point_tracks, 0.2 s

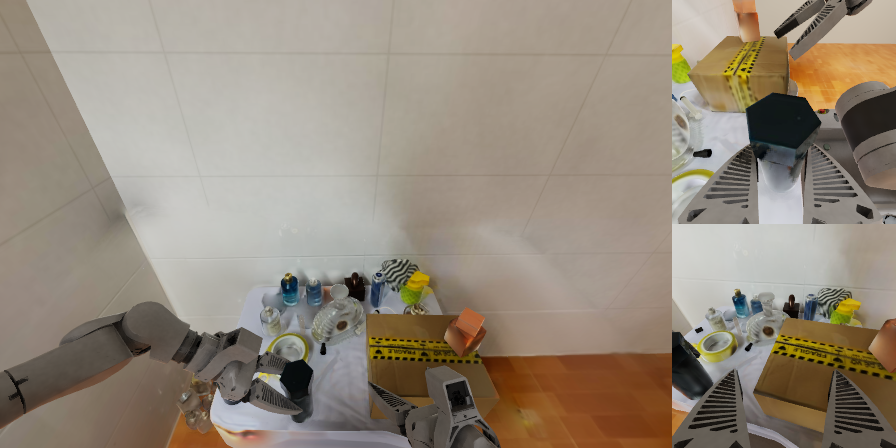R 133 321 554, -20 8 98, 97 -10 21, 119. L -86 366 595, 76 54 35, 0 54 -84, 65. Base. Camera 743, 0 -84 -55
0: (433.6, 417.2, 0.437)
1: (368.9, 388.7, 0.540)
2: (431.5, 373.3, 0.569)
10: (249.0, 371.4, 0.553)
11: (294.2, 412.5, 0.559)
12: (299.0, 371.4, 0.630)
base: (0.000, 0.000, 0.000)

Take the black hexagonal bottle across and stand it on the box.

0: (435.4, 400.2, 0.469)
1: (377.2, 367.0, 0.580)
2: (438.9, 358.5, 0.597)
10: (249.0, 371.4, 0.552)
11: (294.6, 410.4, 0.562)
12: (298.9, 373.0, 0.627)
